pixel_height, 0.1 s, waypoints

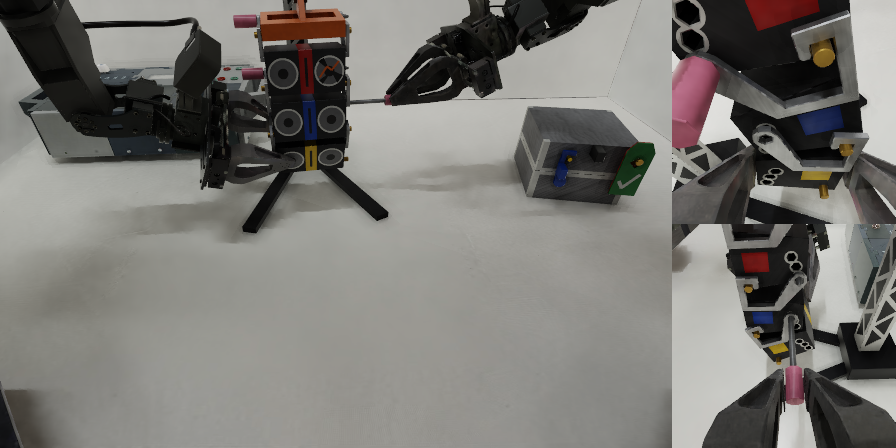R 74 180 495, -89 43 -15, -15 3 99, 11. L -73 231 468, 90 34 27, 14 37 -92, 54. Camera 315, -1 61 79, 100 2 0

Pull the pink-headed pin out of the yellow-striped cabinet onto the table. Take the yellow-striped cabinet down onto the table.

R442093137500499500493 L281144084500500500459
